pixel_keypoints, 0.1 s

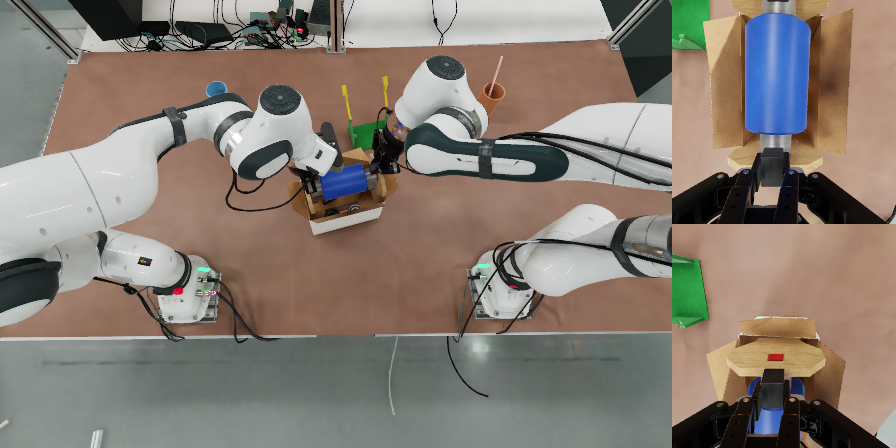R 116 -165 864, -22 32 92, 27 93 -26, 25. L -73 -116 854, 7 28 96, 28 92 -28, 25. Camera 1051, -1 -30 -95

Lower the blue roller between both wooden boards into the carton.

R553388546537418536540426543 L470418545476452542475442534
